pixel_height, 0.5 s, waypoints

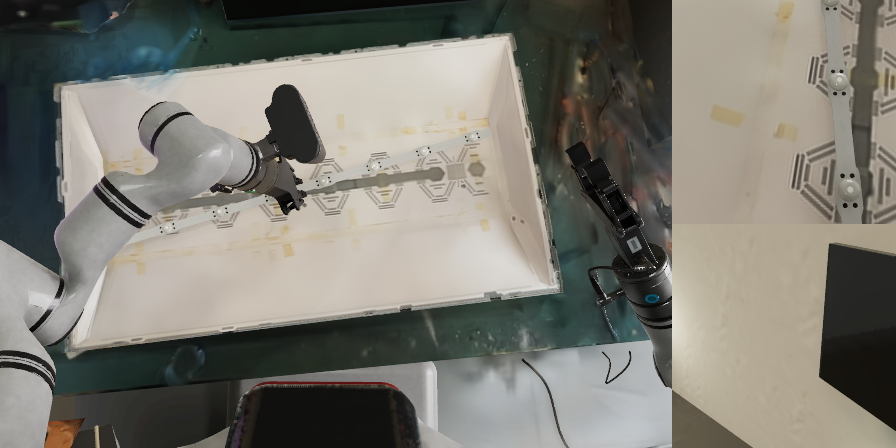R 252 543 155, -58 -54 62, -4 77 63, 35. L -56 854 206, 28 96 9, 30 0 -95, 14. Camera 897, 0 98 17, 100 0 0

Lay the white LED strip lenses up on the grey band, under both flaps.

R588166354500500500501 L303188042502512498486
